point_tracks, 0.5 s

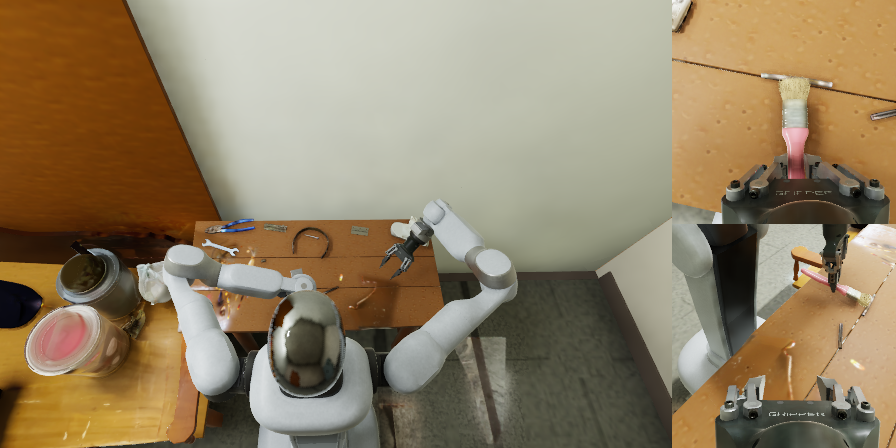R 189 182 1373, -58 74 35, -60 -67 43, 56. L -131 320 1413, -7 37 92, 97 -18 15, 18. Camera 1391, 2 -54 -84
0: (406.8, 249.7, 1.331)
1: (393.0, 279.9, 1.356)
2: (379.6, 265.0, 1.389)
10: (301.8, 301.0, 1.303)
11: (307.2, 305.5, 1.416)
12: (297.5, 307.6, 1.411)

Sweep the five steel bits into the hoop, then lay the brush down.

0: (406.8, 249.7, 1.331)
1: (393.0, 279.9, 1.356)
2: (379.6, 265.1, 1.389)
10: (289.8, 293.1, 1.317)
11: (295.8, 299.2, 1.428)
12: (290.7, 298.7, 1.429)
